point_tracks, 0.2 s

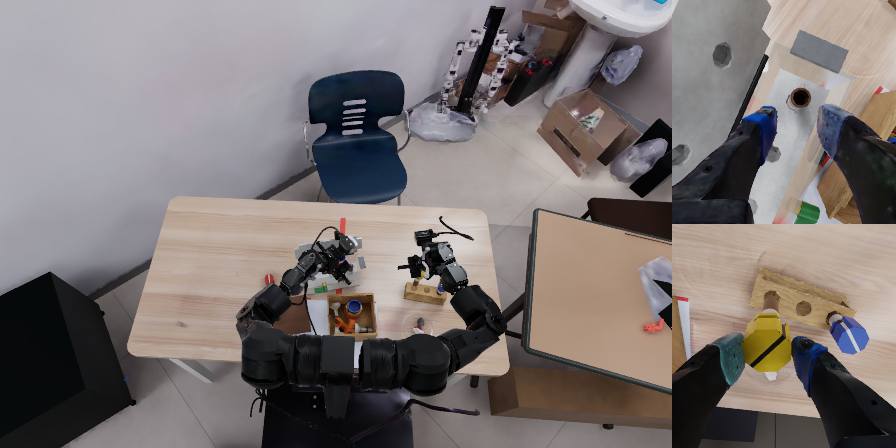R 256 143 1248, -4 34 94, 99 -11 8, 29. L 32 121 1298, 49 8 87, 58 71 -40, 26. Camera 1324, 1 -50 -86
0: (430.6, 261.0, 1.135)
1: (412.7, 272.2, 1.246)
2: (428.5, 270.3, 1.249)
10: (326.6, 262.6, 1.194)
11: (350.4, 268.1, 1.289)
12: (341.8, 257.2, 1.308)

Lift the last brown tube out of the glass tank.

0: (430.2, 261.3, 1.137)
1: (414.4, 272.2, 1.249)
2: (425.8, 270.8, 1.252)
10: (326.6, 262.5, 1.196)
11: (350.5, 268.1, 1.290)
12: (341.9, 257.3, 1.309)
